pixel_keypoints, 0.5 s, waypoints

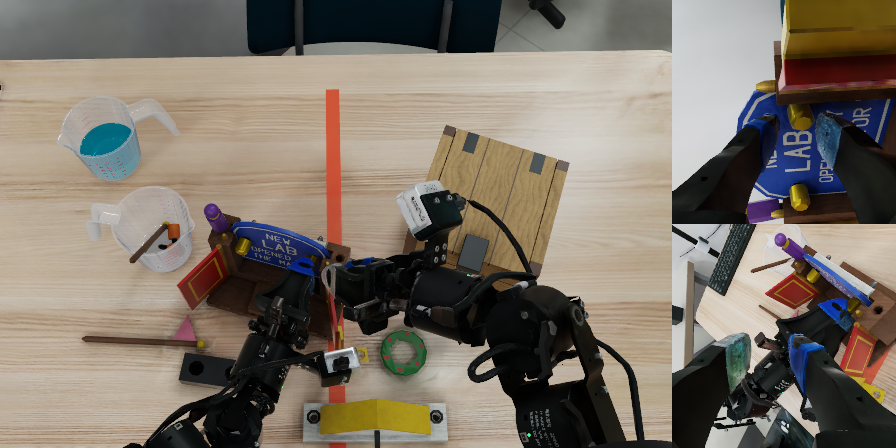R 3 46 675, -76 -17 63, 65 -14 75, 23. L -34 51 821, 35 -81 46, -6 47 88, 24. Camera 865, 0 -43 -90

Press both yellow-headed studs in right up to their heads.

R611617500486580497518566502 L389725459431591464431578491
